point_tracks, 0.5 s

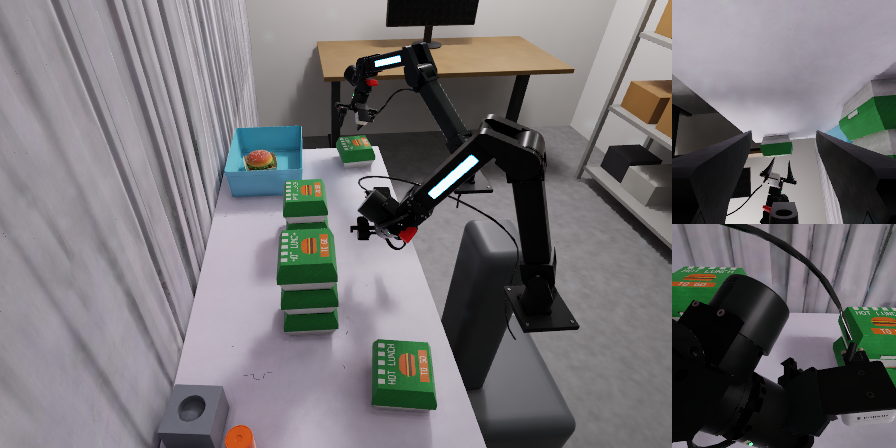R 54 -380 1604, -29 75 59, 92 5 38, 71. L 111 19 1114, -14 10 99, -99 0 -14, 59. Camera 794, 0 -78 -62
0: (360.0, 97.2, 1.533)
1: (339.1, 124.4, 1.586)
2: (360.5, 127.8, 1.621)
10: (389.1, 227.0, 0.996)
11: (362.9, 231.1, 1.109)
12: (391.5, 231.1, 1.120)

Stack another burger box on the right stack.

0: (361.2, 112.8, 1.549)
1: (340.5, 139.2, 1.601)
2: (361.9, 142.6, 1.635)
10: (387.9, 247.0, 1.036)
11: (362.1, 248.7, 1.148)
12: (390.1, 248.6, 1.160)
